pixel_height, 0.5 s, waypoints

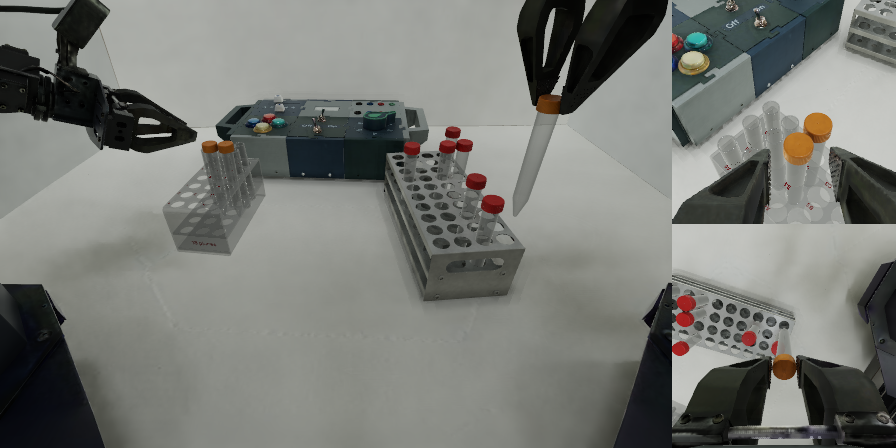R 180 88 294, 0 100 -1, 39 -1 -92, 20. L -203 164 427, 71 46 53, 59 1 -81, 31. Camera 313, -1 60 80, 100 2 0

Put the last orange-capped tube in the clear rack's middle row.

R470028271500488500487 L184092206501500498501
